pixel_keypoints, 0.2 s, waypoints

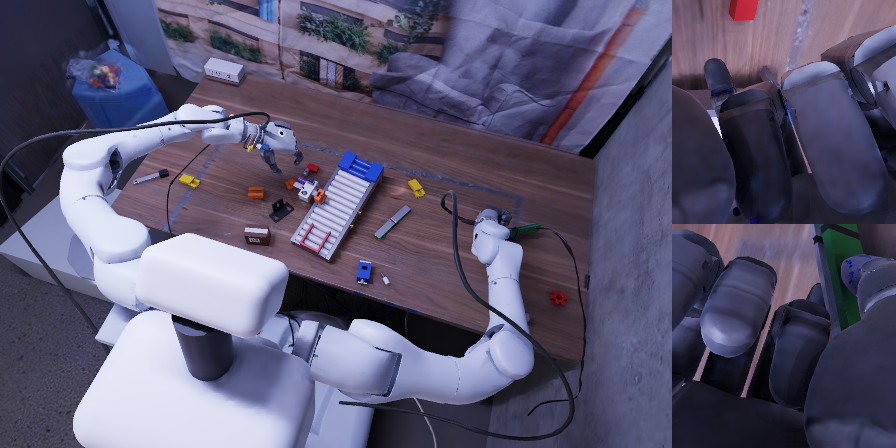R 505 24 1345, 87 16 47, 23 71 -66, 12, tips -45 -154 235, -44 -174 237, -19 -135 144, 4 -133 146, 21 -137 140. L -151 -179 1391, -9 26 96, 86 -46 21, 44, tips -85 139 217, -84 194 218, -35 142 113, -14 142 110, 7 145 107. Camera 1221, 0 -51 -86

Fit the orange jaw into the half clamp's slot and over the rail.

R640503500667508497670516503m500500500 L451397515460412515440427513t500500500i500500500m500500500
